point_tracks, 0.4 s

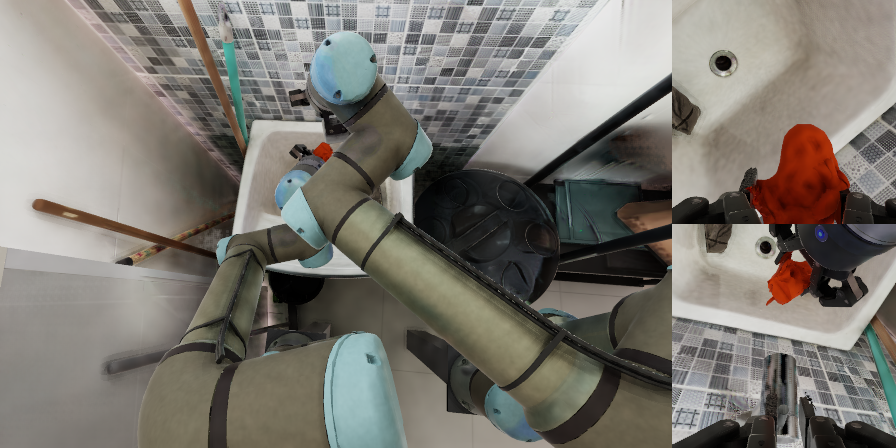R -32 -261 666, -15 -26 95, -98 20 -10, 19. L -45 -170 855, 8 -40 91, -74 -64 -21, 54. Camera 909, -4 -23 -97
0: (327.8, 90.4, 0.551)
1: (329.8, 96.8, 0.667)
2: (311.6, 99.8, 0.664)
10: (312.6, 171.4, 0.746)
11: (308.7, 150.9, 0.848)
12: (329.4, 169.6, 0.863)

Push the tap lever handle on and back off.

0: (319.9, 90.8, 0.550)
1: (326.5, 97.1, 0.666)
2: (308.2, 99.2, 0.664)
10: (312.6, 171.4, 0.746)
11: (314.3, 156.0, 0.852)
12: (323.9, 164.7, 0.859)
